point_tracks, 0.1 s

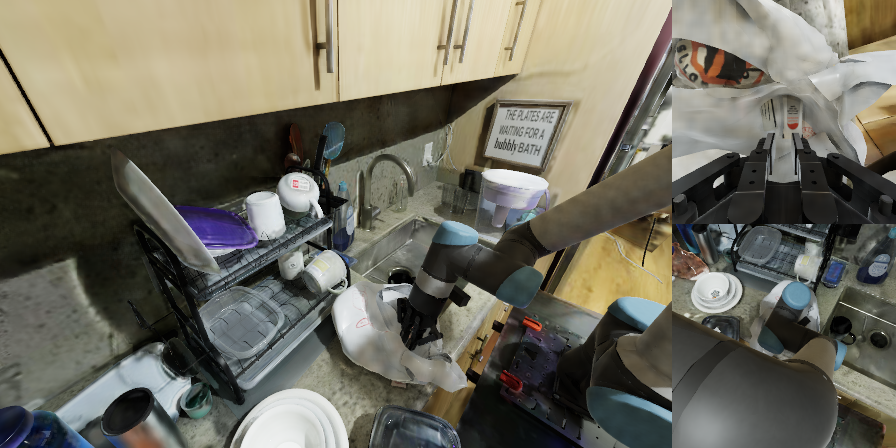R 171 277 641, -25 90 36, 44 43 -79, 17. Camera 800, -3 -86 -51
0: (426.2, 300.2, 0.598)
1: (402.8, 334.7, 0.656)
2: (412.8, 346.6, 0.627)

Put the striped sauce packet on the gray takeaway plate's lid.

0: (426.9, 309.8, 0.611)
1: (397.1, 334.1, 0.683)
2: (409.8, 351.5, 0.650)
